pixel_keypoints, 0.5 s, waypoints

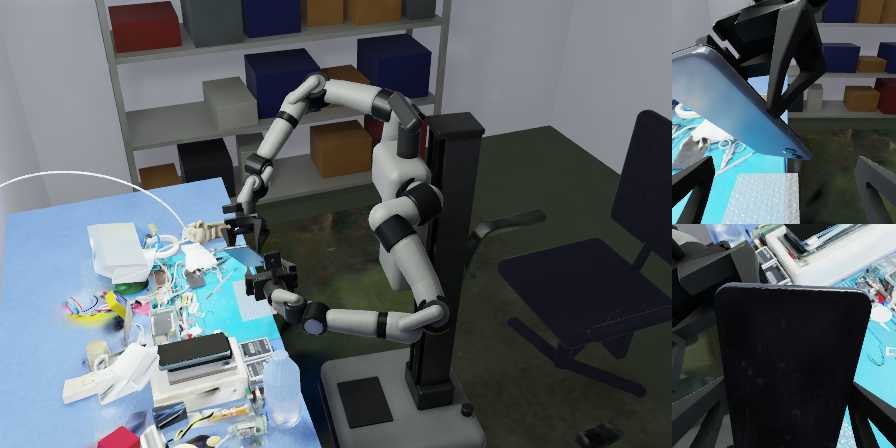R -246 72 1810, 3 93 -37, -96 13 25, 74. L -186 114 1778, -32 -53 78, 95 -19 26, 89. Base. Camera 1249, 0 -83 -56

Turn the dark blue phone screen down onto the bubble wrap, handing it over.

R411484518430530509400540496 L437598509445552508405564508 B500500500
